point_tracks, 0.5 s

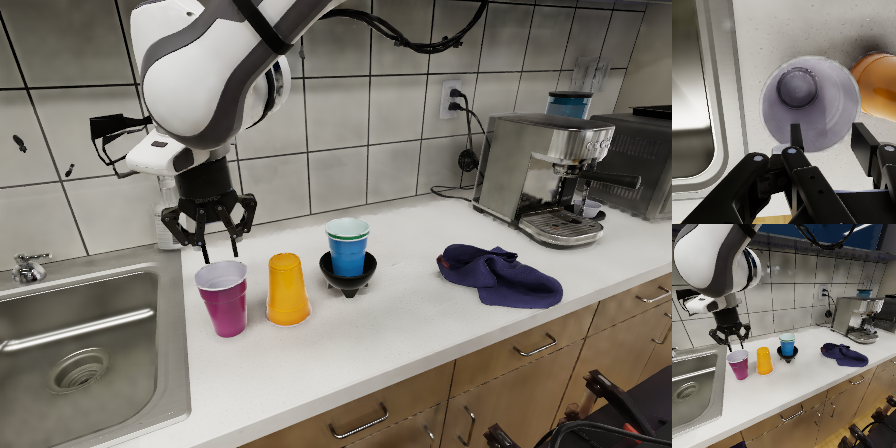R -189 46 569, 1 85 53, 93 -20 31, 40. Camera 451, -1 -90 -43
0: (205.4, 185.9, 0.505)
1: (201.3, 256.6, 0.560)
2: (239.2, 248.2, 0.578)

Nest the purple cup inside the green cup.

0: (203.6, 184.2, 0.532)
1: (197.1, 256.3, 0.573)
2: (234.6, 248.7, 0.594)
